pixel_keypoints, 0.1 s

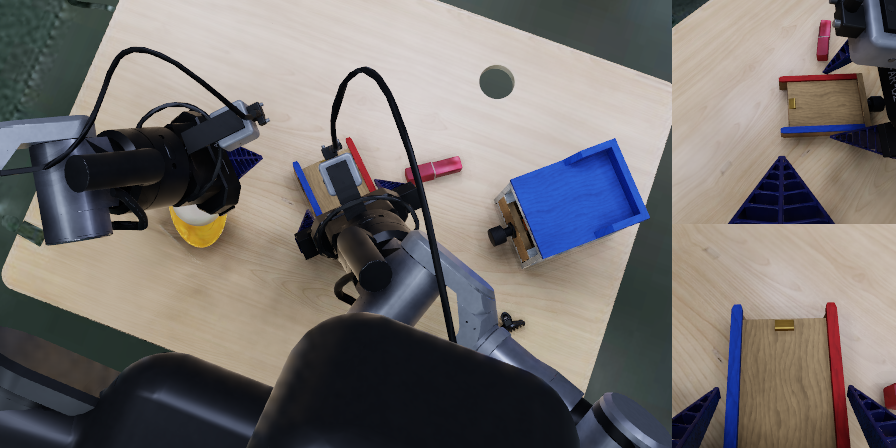R 10 -34 1198, -26 -41 88, 91 -41 7, 98. L -98 -80 1102, 62 -14 78, 40 90 -16, 0. Camera 1226, 0 -16 -99

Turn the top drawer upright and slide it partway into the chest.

R528507520462480519544424518 L348416500424413500417392500
